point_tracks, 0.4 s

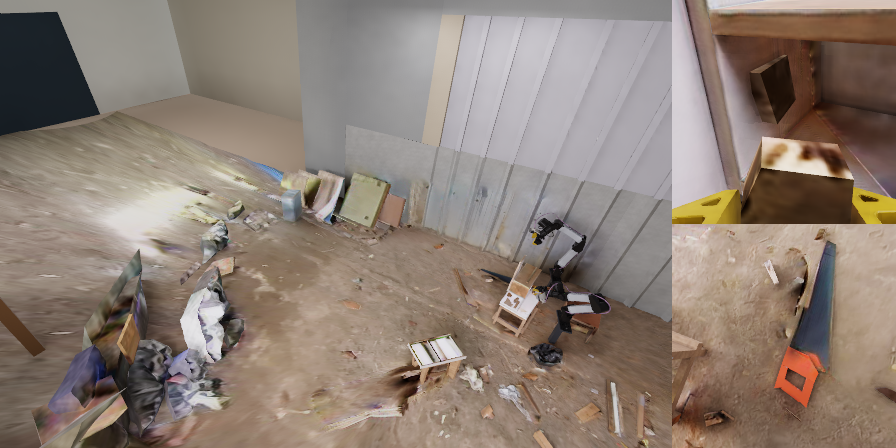R 1761 145 2875, -42 62 67, 40 -53 75, 94. L 1651 564 2678, -58 6 81, -35 -92 -19, 38. Camera 2089, 0 -81 -58
0: (545.0, 232.2, 2.795)
1: (533.8, 243.9, 2.833)
2: (533.2, 236.6, 2.918)
10: (551.1, 293.7, 2.581)
11: (534.0, 288.9, 2.673)
12: (535.6, 295.0, 2.684)

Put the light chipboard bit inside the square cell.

0: (545.0, 232.2, 2.795)
1: (533.9, 243.9, 2.833)
2: (533.2, 236.6, 2.918)
10: (547.4, 292.7, 2.601)
11: (531.2, 289.9, 2.696)
12: (531.7, 292.0, 2.700)
